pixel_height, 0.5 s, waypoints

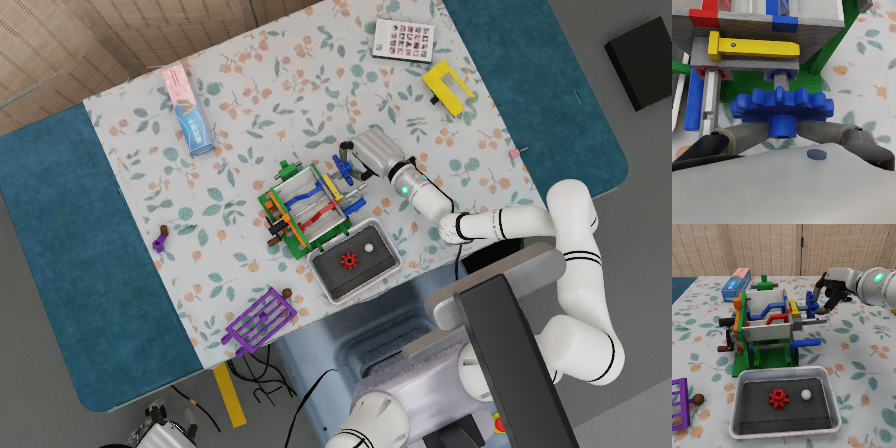R 29 1282 268, -58 78 -25, -53 -12 84, 19, tips -11 75 129, -9 119 135, -17 87 82, -34 86 77, -53 91 74. L -328 1233 -244, -9 79 60, -79 -43 44, 47, tips -5 61 135, -4 129 143, 7 85 85, 25 87 81, 44 93 78. Camera 1385, 0 99 11, 100 0 0

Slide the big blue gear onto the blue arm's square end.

R349167104472500482481t500500500m500500500 L175408153500500500506t500500500i500500500m500500500l500500500
